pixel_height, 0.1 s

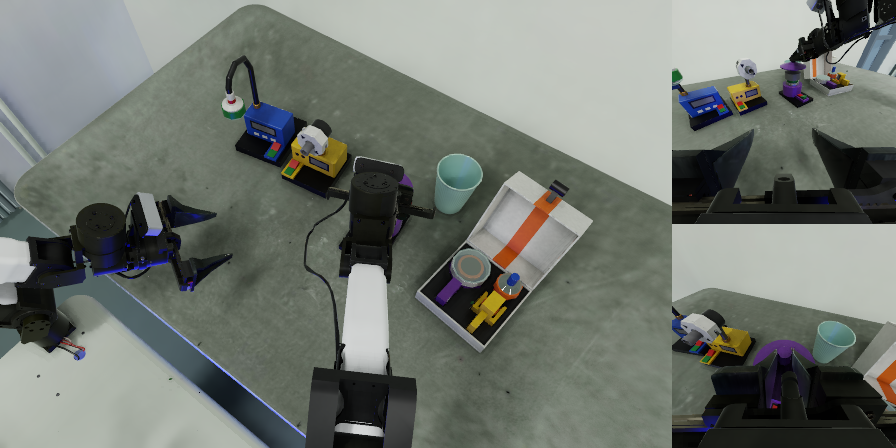R 88 673 470, 23 47 85, 97 1 -26, 18. L -197 711 386, 85 35 39, 41 0 -91, 83. Camera 821, 0 87 50, 100 0 0

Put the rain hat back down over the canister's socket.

R387183145499500500486 L217236110500500500501
